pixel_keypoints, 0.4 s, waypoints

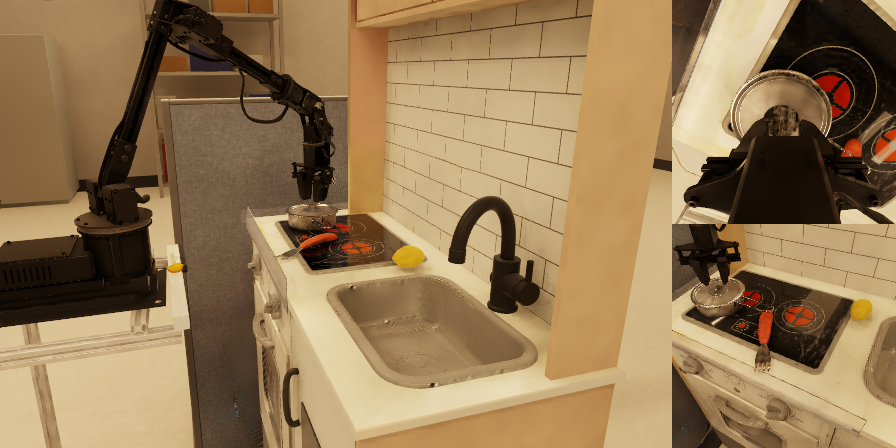R -43 -55 949, 1 96 29, 77 18 -61, 27. Camera 287, 0 -96 -29

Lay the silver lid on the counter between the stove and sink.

R476376508469468505485475509
